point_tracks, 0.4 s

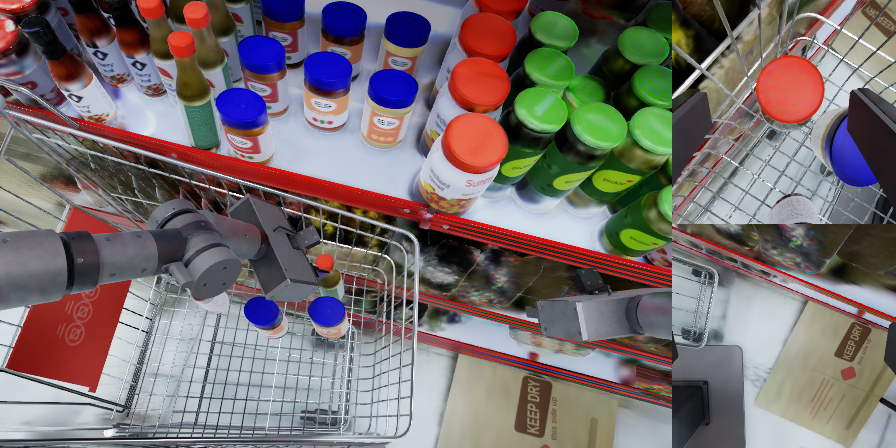R 327 123 649, -9 15 98, 99 -9 10, 80. L -36 58 748, 47 19 86, 44 79 -42, 52. Camera 562, 6 -43 -90
0: (620.0, 312.5, 0.531)
1: (528.5, 312.7, 0.644)
2: (593.2, 305.1, 0.654)
10: (272.1, 248.1, 0.644)
11: (323.7, 276.7, 0.733)
12: (305.4, 241.3, 0.763)

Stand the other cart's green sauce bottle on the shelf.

0: (618.2, 313.5, 0.531)
1: (527.2, 313.7, 0.644)
2: (591.8, 306.1, 0.654)
10: (281.9, 251.9, 0.666)
11: (331.2, 279.3, 0.755)
12: (313.0, 244.4, 0.785)
